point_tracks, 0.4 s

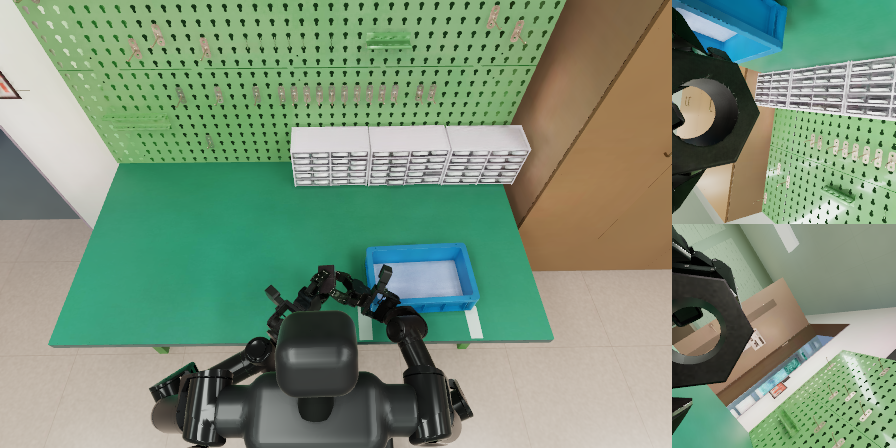R -25 180 1278, -90 -42 -11, 4 -34 94, 107. L -21 175 1277, 64 -63 45, -9 -64 -77, 86. Camera 1403, 0 -57 -82
0: (361.7, 295.9, 1.291)
1: (326.8, 290.6, 1.218)
2: (329.2, 271.6, 1.337)
10: (303.8, 306.4, 1.223)
11: (327.6, 270.0, 1.236)
12: (330.9, 287.8, 1.318)

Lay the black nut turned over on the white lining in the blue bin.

0: (357.7, 294.3, 1.290)
1: (322.4, 289.1, 1.216)
2: (325.2, 270.2, 1.336)
10: (303.9, 306.3, 1.223)
11: (327.9, 271.5, 1.242)
12: (330.7, 286.5, 1.311)
